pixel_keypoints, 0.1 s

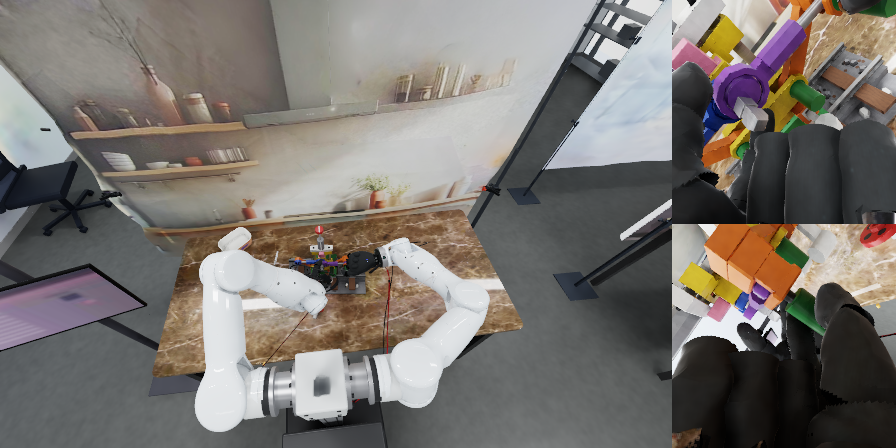R 41 194 1127, -48 72 50, 87 33 35, 15, tips 14 -130 204, 19 -154 186, -24 -127 100, -12 -128 91, 9 -120 81. L -54 174 1145, 24 -79 56, 4 59 81, 45, tips -35 115 206, -20 167 199, -28 125 101, -16 123 93, 2 118 87. Camera 1262, -2 -62 -79

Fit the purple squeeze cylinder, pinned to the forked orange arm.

R525540503508568506513571501t500500500i500500500 L479603500488569504486556496t500500500i500500500m500500500
